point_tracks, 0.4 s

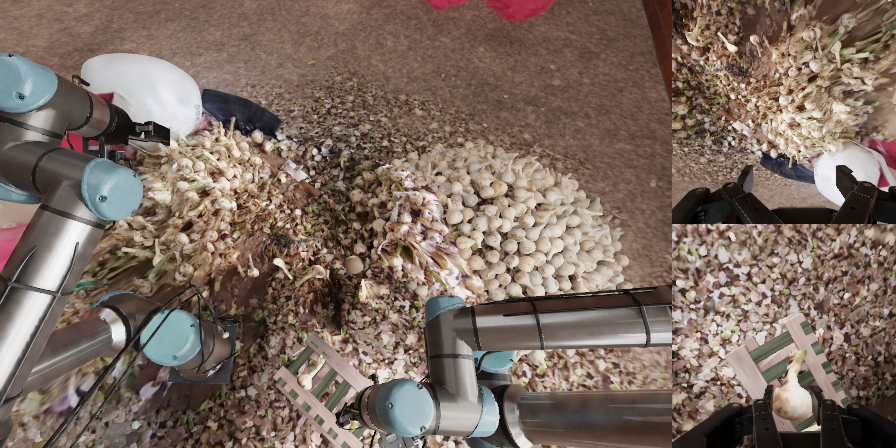R 50 418 754, -18 48 86, -93 21 -31, 43. L -421 -185 742, 0 0 100, -100 -1 0, 87. Camera 1130, 0 -50 -87
0: (372.7, 407.4, 0.651)
1: (370.4, 402.3, 0.764)
2: (345.4, 413.0, 0.744)
10: (111.3, 125.3, 0.622)
11: (124.0, 141.0, 0.742)
12: (171.9, 141.4, 0.741)

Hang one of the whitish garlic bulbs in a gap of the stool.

0: (368.3, 447.6, 0.636)
1: (357.0, 413.4, 0.756)
2: (349.4, 420.9, 0.751)
